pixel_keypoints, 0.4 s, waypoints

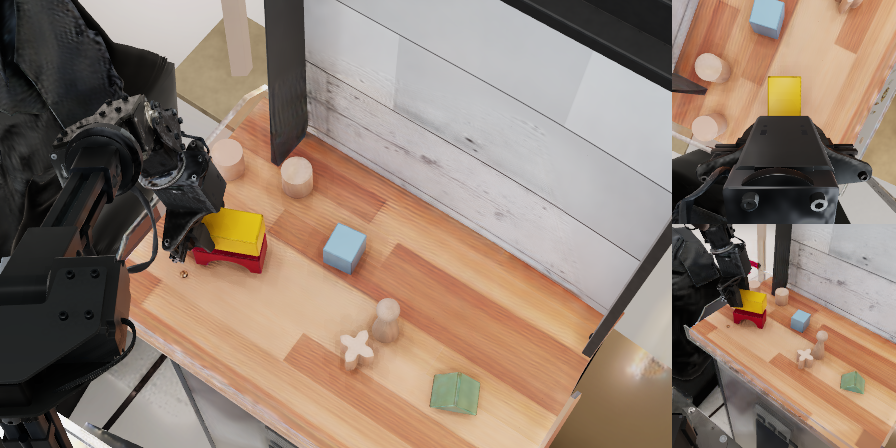R -114 -1 893, 24 45 86, -18 89 -42, 28. Camera 869, 0 -43 -90

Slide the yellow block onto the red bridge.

R317403515375478511363542514
